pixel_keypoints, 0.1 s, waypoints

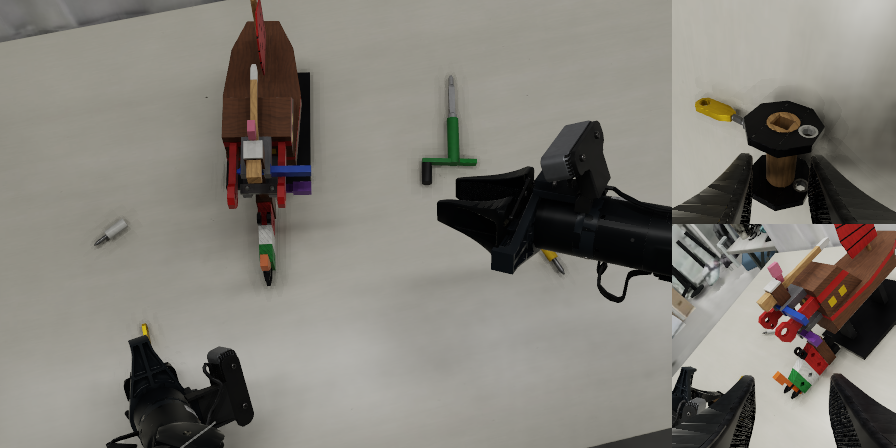R 119 -23 706, -86 -20 47, 51 -48 72, 39. L -211 191 854, -38 -10 92, 23 95 20, 30. Camera 904, 0 -33 -94

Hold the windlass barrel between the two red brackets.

R752503500611488498637444502 L334798509322777508309713507
